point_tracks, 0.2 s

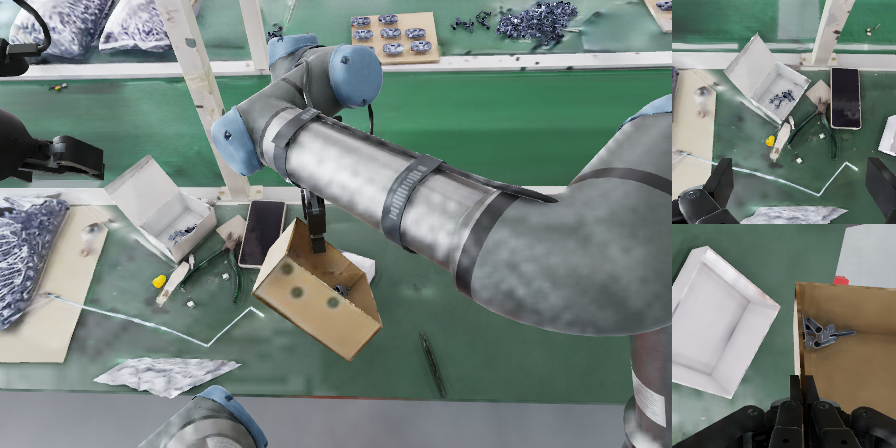R -29 35 793, 11 93 35, 13 34 -93, 4. L -337 -63 602, 7 13 99, 100 -2 -7, 88. Camera 851, -5 -56 -83
0: (309.0, 174.7, 0.751)
1: (317.8, 242.4, 0.804)
2: (319.2, 247.9, 0.782)
10: (-8.0, 145.3, 0.483)
11: (108.3, 172.3, 0.598)
12: (25.9, 174.8, 0.606)

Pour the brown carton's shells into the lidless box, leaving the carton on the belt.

0: (285.5, 159.3, 0.781)
1: (286.5, 228.3, 0.824)
2: (287.4, 231.8, 0.805)
